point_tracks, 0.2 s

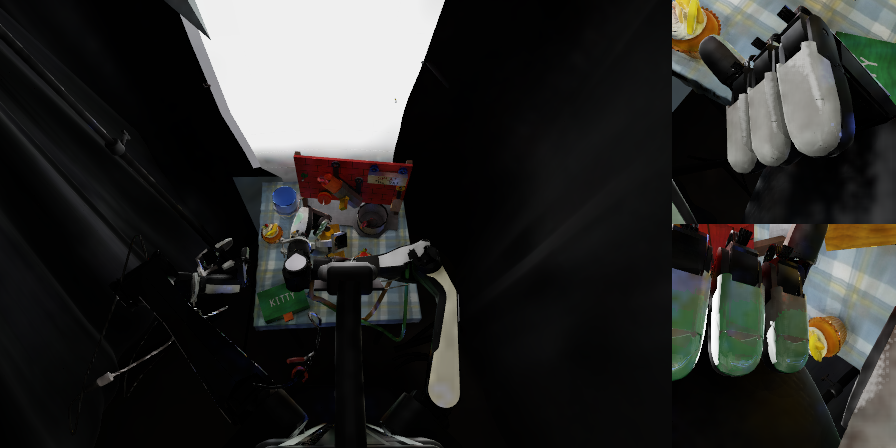R -17 37 1035, 34 36 87, 33 82 -46, 42, tips 49 112 70, 59 52 81, 27 85 -5, 45 78 -12, 57 81 -32. L -280 65 1014, 9 -64 76, 81 50 32, 32, tips 37 -102 73, 40 -48 80, 18 -76 6, 34 -76 -8, 48 -75 -21. Camera 1076, -1 -47 -88
0: (313.9, 222.0, 0.930)
1: (326.6, 228.0, 1.049)
2: (333.5, 245.9, 1.020)
3: (0.049, 0.112, 0.070)
4: (0.059, 0.052, 0.081)
5: (0.027, 0.085, -0.005)
6: (0.045, 0.078, -0.012)
7: (0.057, 0.081, -0.032)
10: (223.7, 278.7, 0.922)
11: (245.7, 251.2, 1.022)
12: (229.5, 242.5, 1.006)
13: (0.037, -0.102, 0.073)
14: (0.040, -0.048, 0.080)
15: (0.018, -0.076, 0.006)
16: (0.034, -0.076, -0.008)
17: (0.048, -0.075, -0.021)

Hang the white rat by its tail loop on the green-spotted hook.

0: (315.1, 224.8, 0.934)
1: (327.0, 229.3, 1.055)
2: (333.9, 249.1, 1.025)
10: (223.6, 278.8, 0.923)
11: (246.7, 251.8, 1.024)
12: (228.8, 242.2, 1.006)
15: (0.018, -0.076, 0.005)
